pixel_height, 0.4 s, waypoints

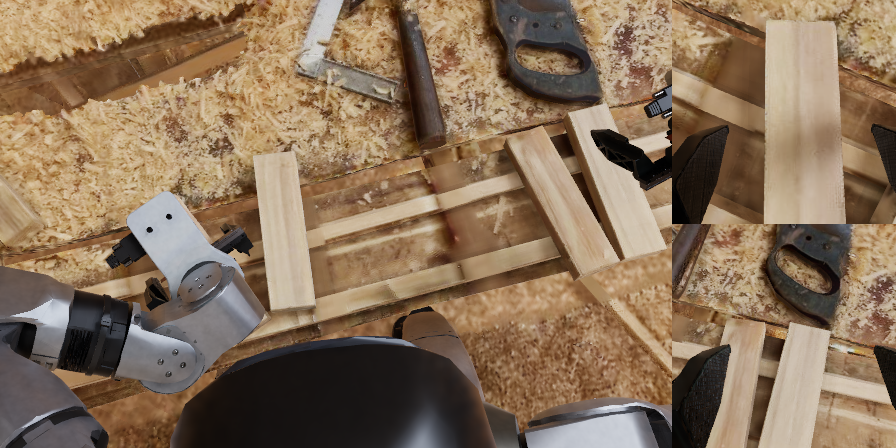R 289 613 209, -33 74 58, 89 3 46, 81. L -151 683 85, -33 87 35, 79 6 61, 81. Camera 738, 0 99 17, 100 0 0

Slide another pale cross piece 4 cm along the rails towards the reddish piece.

R635118125500500499501 L196257029501499500492
